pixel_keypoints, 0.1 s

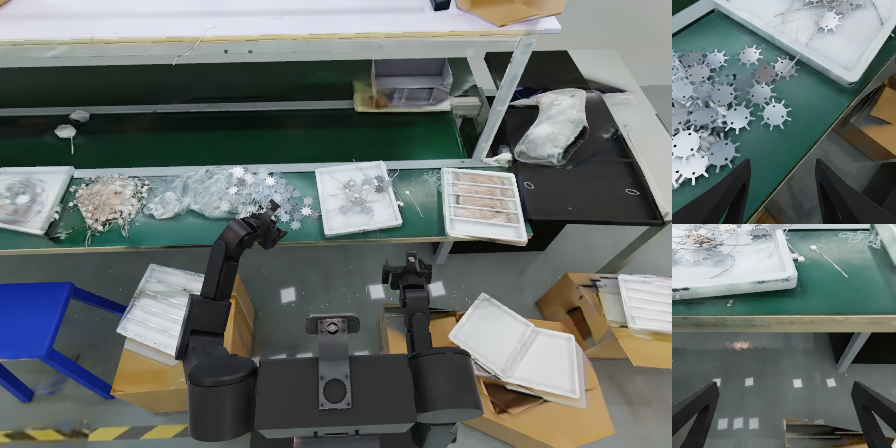R 208 117 1222, -4 -53 84, 100 -3 3, 99. L -175 15 1210, 50 -7 86, 72 59 -36, 47. Camera 1083, 0 -56 -83

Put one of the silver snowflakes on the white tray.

L421495514455509511439485516
